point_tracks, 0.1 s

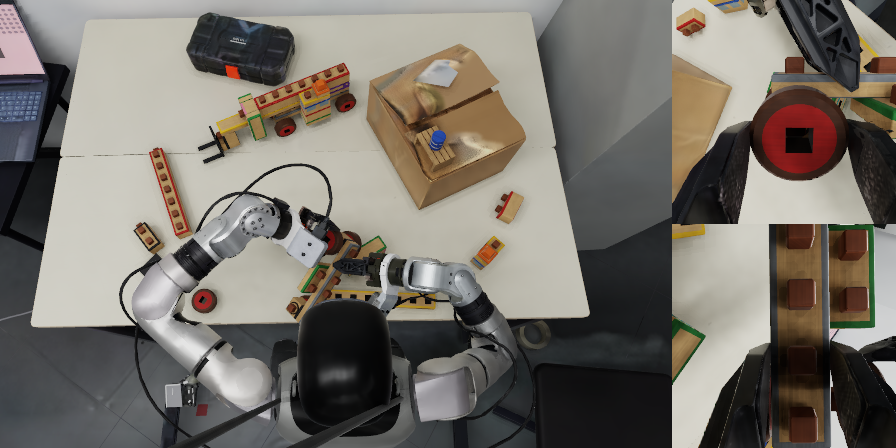R 14 80 910, -83 -4 55, -54 -14 -83, 31. L -16 32 879, 69 29 66, -53 83 20, 51. Camera 1034, -1 -32 -95
0: (400.2, 272.2, 0.844)
1: (350.2, 266.9, 0.931)
2: (336.1, 265.1, 0.889)
10: (277.3, 222.5, 0.799)
11: (317.6, 256.8, 0.886)
12: (337.7, 225.3, 0.872)

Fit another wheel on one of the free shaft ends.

0: (400.2, 272.3, 0.844)
1: (346.0, 266.4, 0.918)
2: (340.5, 265.7, 0.902)
10: (277.3, 222.9, 0.802)
11: (323.5, 247.8, 0.884)
12: (332.1, 234.1, 0.878)
